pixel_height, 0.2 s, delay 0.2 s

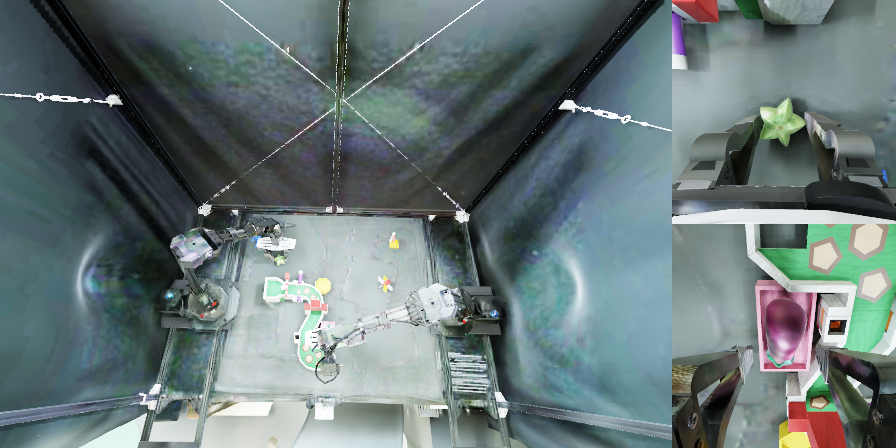R 0 1141 120, -1 100 9, -100 -1 0, 44. L -212 1199 434, 0 97 -24, -100 0 1, 41. Camera 1226, 2 90 45, 100 -2 0

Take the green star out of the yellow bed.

R328336084500500500501 L279258022499500500460
